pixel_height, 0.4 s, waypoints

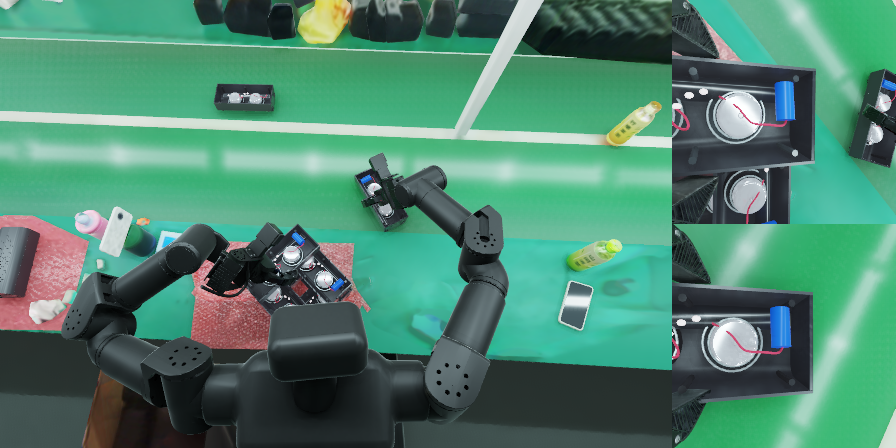R 128 1211 545, -18 92 35, 89 0 45, 92. L -161 1017 266, 38 86 33, 70 -3 -72, 99. Camera 1244, -2 94 34, 100 2 0

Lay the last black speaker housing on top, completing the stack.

R379195046500501500460 L284258242500500500509
